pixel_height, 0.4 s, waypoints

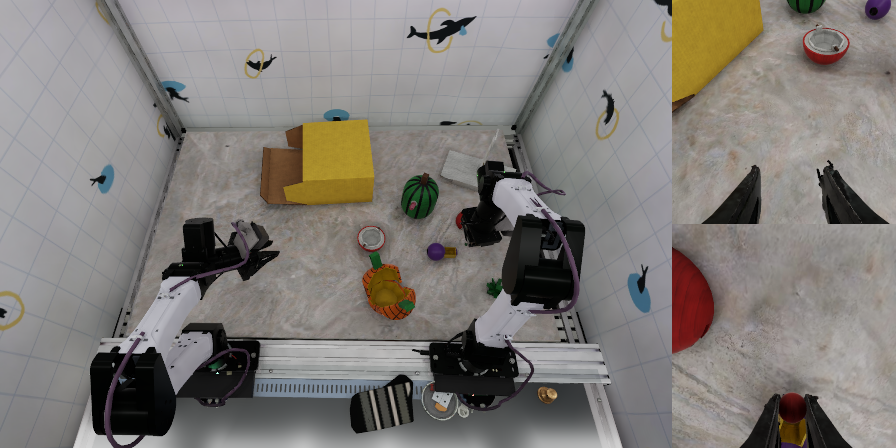R 331 882 450, -1 100 -3, 18 -2 -98, 14. L -186 815 402, 74 50 45, 52 -1 -85, 32. Camera 946, -3 87 50, 100 3 0

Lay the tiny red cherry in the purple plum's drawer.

R462241075501515500497 L271249132500500500499
